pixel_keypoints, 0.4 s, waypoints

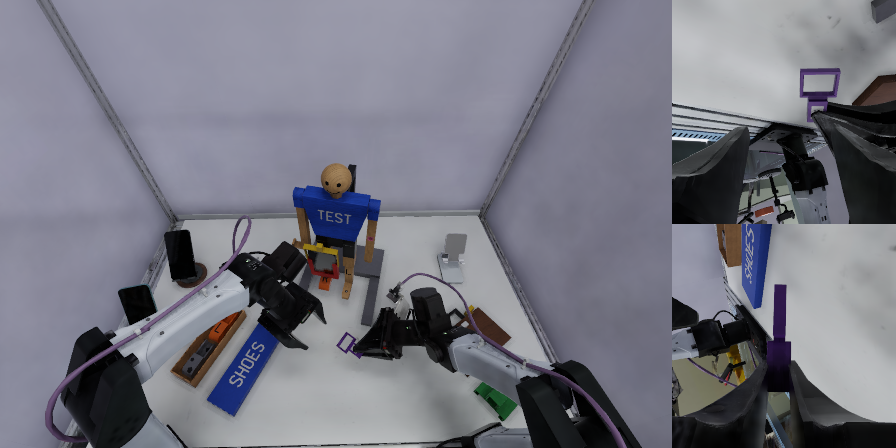R 58 293 739, -85 17 49, 48 64 60, 15. L -57 244 712, 31 61 73, 62 -71 33, 60. Camera 836, 0 -69 -72

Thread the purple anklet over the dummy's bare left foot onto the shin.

R566685493513682477515687467 L457624502489641497470682492
